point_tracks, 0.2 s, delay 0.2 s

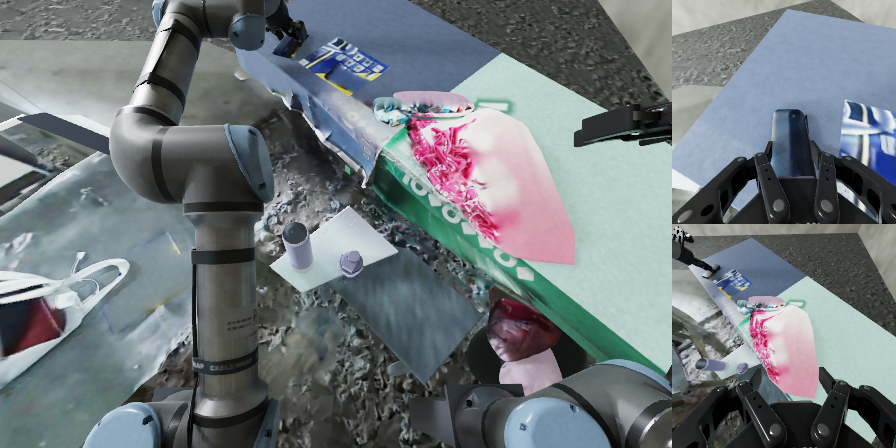R 368 -115 428, -2 -4 100, 100 -2 2, 87. L -133 -541 927, 21 -2 98, 91 37 -19, 61. Camera 917, 0 -46 -89
0: (716.2, 110.2, 0.308)
1: (568.8, 139.4, 0.427)
2: (646.8, 138.5, 0.429)
10: (274.3, 13.7, 0.810)
11: (303.0, 43.2, 0.920)
12: (278.7, 36.1, 0.935)

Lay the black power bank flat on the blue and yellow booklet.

0: (716.2, 110.2, 0.308)
1: (568.7, 139.4, 0.427)
2: (646.8, 138.5, 0.429)
10: (277.6, -4.8, 0.753)
11: (302.7, 27.9, 0.865)
12: (290.3, 23.6, 0.874)
